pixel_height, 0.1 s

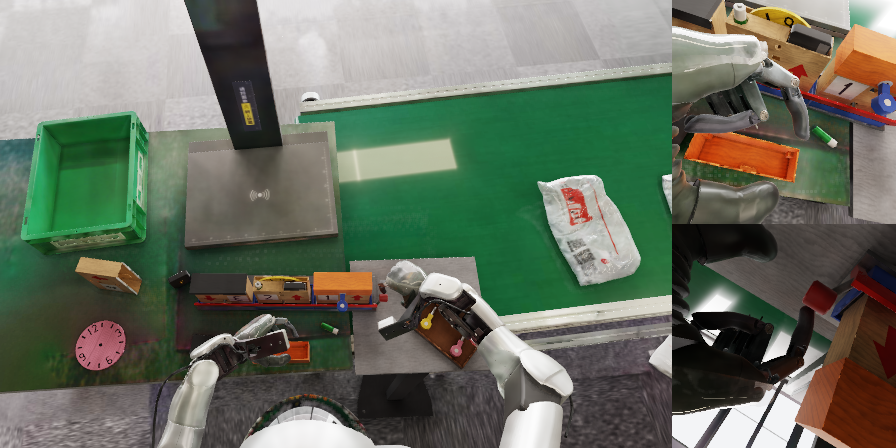R 144 1225 377, -4 100 3, -85 -5 53, 39, tips 23 111 119, 23 157 123, 2 108 56, -15 114 66, -36 110 60. L -118 1153 239, 74 60 -30, -32 -7 -94, 36, tips 21 -111 124, 23 -157 127, 2 -109 60, -15 -115 69, -37 -114 64. Camera 1300, -1 90 43, 100 1 0

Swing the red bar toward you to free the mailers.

R395302075499500500504t500501499i500500500 L290345146500500500501t500500500i500500500
